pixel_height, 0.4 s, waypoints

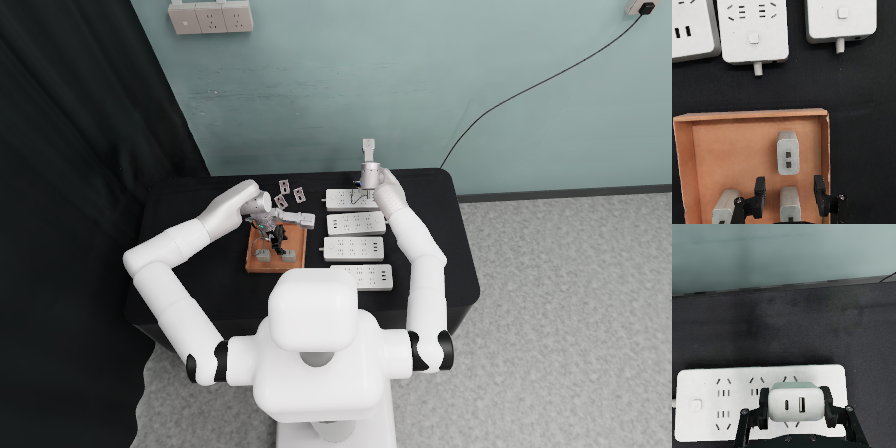R 95 1220 888, -1 86 51, 100 2 -1, 48. L -191 1200 631, 21 98 0, -3 1 -100, 47. Camera 1317, -1 86 51, 100 1 0

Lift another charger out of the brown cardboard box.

R365187089500500500455 L284248089500499500501
